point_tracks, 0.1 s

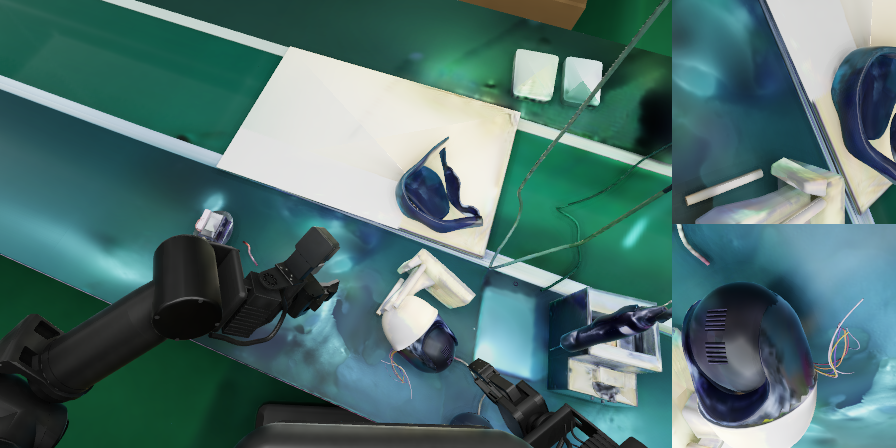R 261 270 697, -35 -26 90, -43 -81 -40, 31. L -23 100 725, 45 -5 89, 65 70 -29, 37. Camera 892, 0 -40 -92
0: (535.7, 423.1, 0.589)
1: (485.6, 383.7, 0.707)
2: (477.5, 365.4, 0.687)
10: (287.5, 290.4, 0.618)
11: (333.6, 288.8, 0.716)
12: (314.2, 266.2, 0.733)

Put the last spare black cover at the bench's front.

0: (552.8, 433.6, 0.569)
1: (498.3, 392.0, 0.688)
2: (490.2, 373.6, 0.668)
10: (251.0, 281.8, 0.627)
11: (301.7, 278.6, 0.728)
12: (275.8, 254.6, 0.745)
